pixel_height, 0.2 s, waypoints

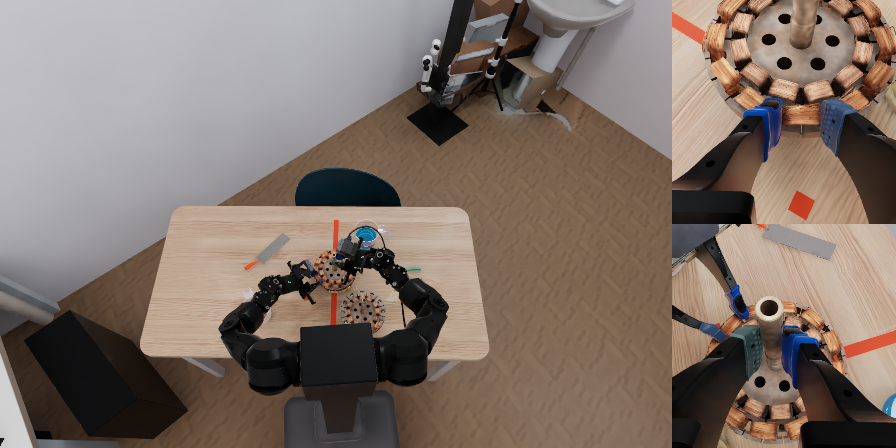R -28 1201 529, -76 58 28, 35 0 94, 14. L -93 1273 497, 70 57 43, 53 0 -85, 27. Camera 1370, -2 88 48, 100 2 0

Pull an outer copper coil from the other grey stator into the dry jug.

R338261163499500497486 L317278095499500501499
